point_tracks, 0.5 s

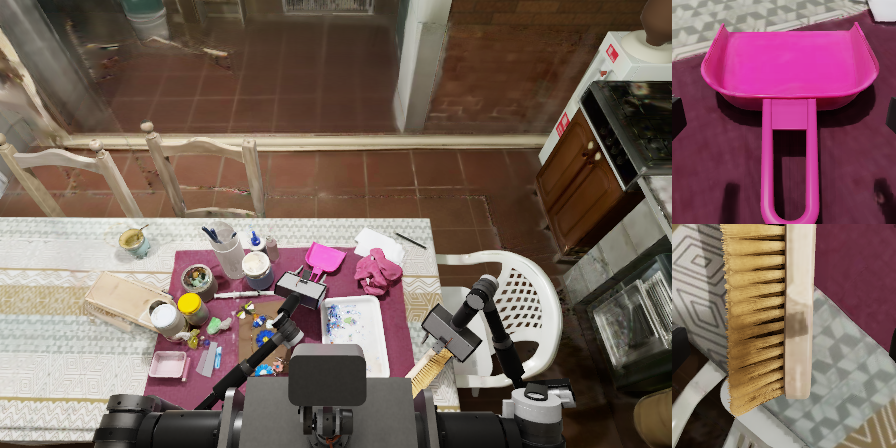R 304 390 1213, -18 68 71, -69 -60 40, 82. L -83 175 1423, 29 -37 88, 94 31 -17, 82. Camera 1349, 0 -56 -83
0: (450.6, 332.6, 1.127)
1: (449.0, 363.9, 1.192)
2: (422.5, 339.6, 1.233)
10: (300.6, 290.2, 1.317)
11: (326.0, 277.6, 1.414)
12: (299.7, 268.3, 1.432)

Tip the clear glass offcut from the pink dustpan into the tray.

0: (450.6, 332.6, 1.127)
1: (449.0, 363.8, 1.192)
2: (422.5, 339.6, 1.233)
10: (300.1, 289.4, 1.306)
11: (325.7, 276.8, 1.403)
12: (299.3, 267.2, 1.421)
